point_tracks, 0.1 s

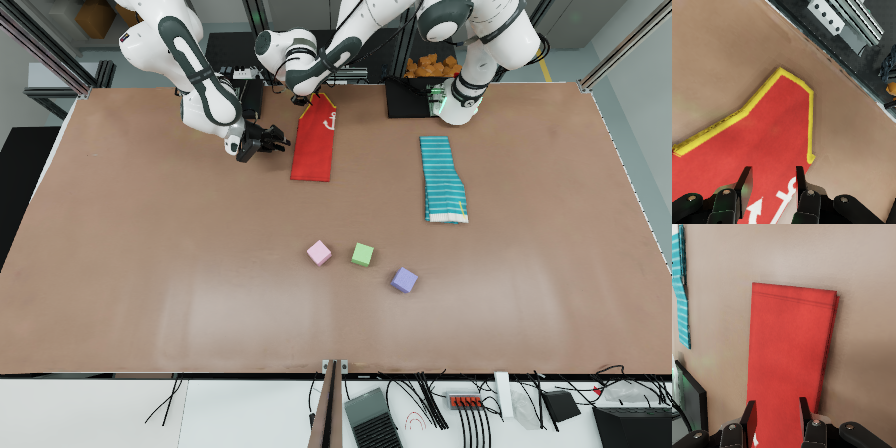R -199 -305 1006, 74 11 67, -66 34 67, 40. L -92 -523 1083, 35 0 94, 75 -60 -28, 40. Camera 937, -2 -33 -94
0: (255.8, 135.3, 0.926)
1: (289.1, 141.4, 0.986)
2: (281.0, 149.7, 1.026)
10: (300.2, 84.6, 0.971)
11: (319.3, 93.8, 1.075)
12: (308.9, 104.3, 1.092)

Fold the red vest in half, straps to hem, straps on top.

0: (264.3, 125.2, 0.924)
1: (294.8, 130.7, 1.000)
2: (285.6, 140.3, 1.034)
10: (327.9, 98.0, 0.939)
11: (337.1, 104.2, 1.054)
12: (330.6, 118.0, 1.060)
